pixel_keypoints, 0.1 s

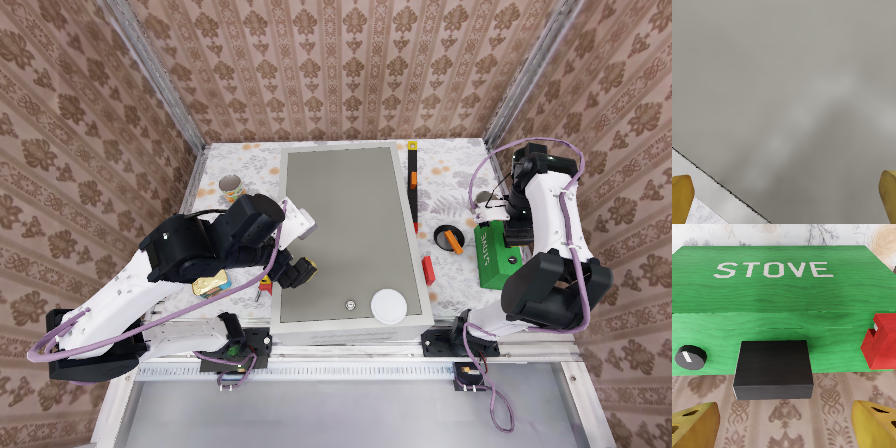R 459 9 742, 33 48 81, 11 -88 47, 66. L -83 52 594, 48 7 87, 62 68 -39, 92. Camera 845, -3 -50 -87

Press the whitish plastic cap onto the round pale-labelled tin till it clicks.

R685467497678527498673487494 L438547488492581489460518494
